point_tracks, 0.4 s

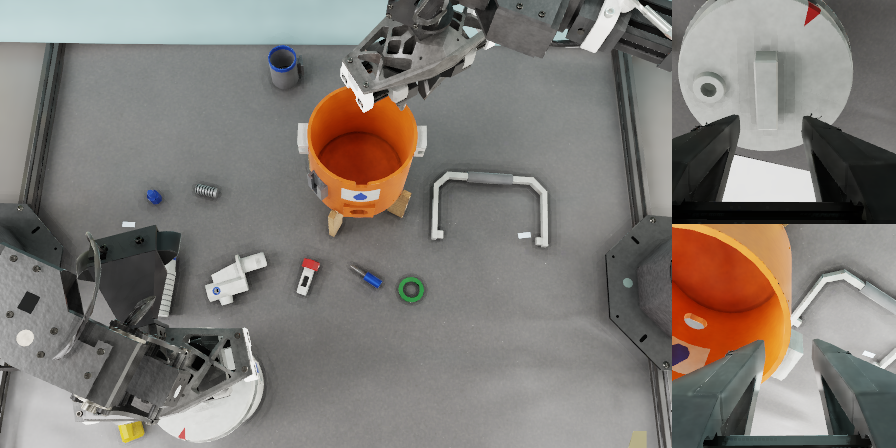R 81 -142 647, -1 29 96, 87 -47 15, 24. L -146 155 595, 1 29 96, 97 -25 6, 33. Camera 810, 0 -28 -96
0: (427.7, 25.8, 0.533)
1: (393.5, 102.2, 0.644)
2: (428.0, 84.5, 0.651)
10: (151.6, 374.5, 0.480)
11: (215.1, 372.8, 0.596)
12: (162.6, 386.8, 0.593)

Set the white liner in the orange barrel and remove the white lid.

0: (427.8, 25.8, 0.533)
1: (393.3, 102.3, 0.644)
2: (428.2, 84.4, 0.651)
10: (163.1, 376.9, 0.514)
11: (218.5, 373.8, 0.631)
12: (170.2, 386.3, 0.628)
